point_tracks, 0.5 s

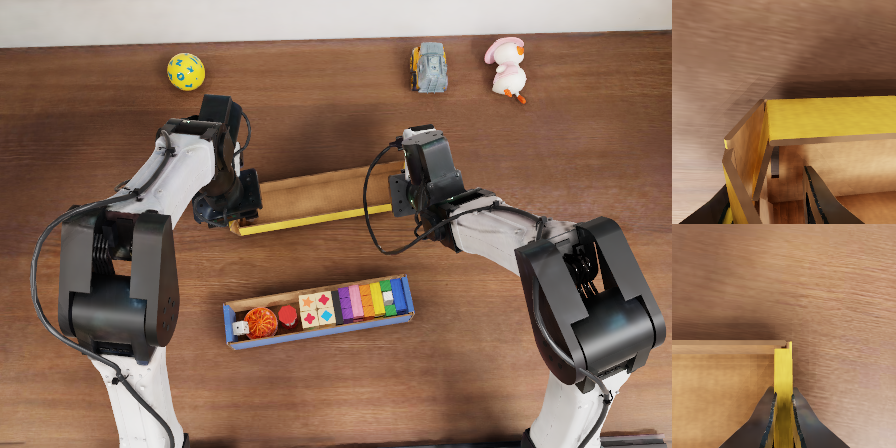R 125 -74 964, -11 -28 95, 98 -18 6, 9. L -156 -11 942, 9 36 93, 97 -22 -1, 30. Camera 896, 0 -37 -93
0: (430.3, 196.9, 0.850)
1: (402.7, 181.3, 0.964)
2: (419.4, 178.3, 0.965)
10: (220.0, 185.8, 0.831)
11: (255.5, 213.5, 0.942)
12: (225.5, 220.4, 0.943)

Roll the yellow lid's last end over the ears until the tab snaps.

0: (430.2, 197.0, 0.850)
1: (405.0, 180.8, 0.964)
2: (417.0, 178.7, 0.965)
10: (223.5, 180.2, 0.826)
11: (258.5, 207.3, 0.938)
12: (227.9, 214.1, 0.939)
